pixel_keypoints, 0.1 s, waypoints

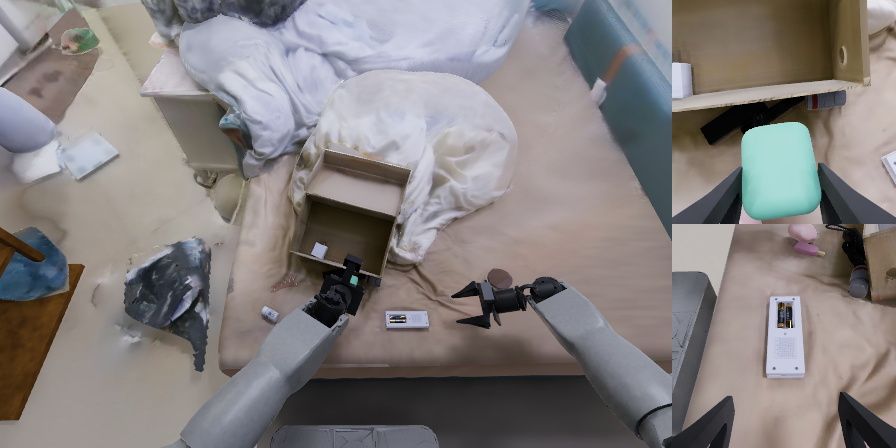R 328 226 887, -85 29 45, -1 -85 53, 64. L 32 168 897, 24 -9 97, 91 37 -19, 44. Base. Camera 976, 0 -54 -84

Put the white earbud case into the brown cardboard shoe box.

R670614501625651498619601502 L511580497528570501510561497 B500500500
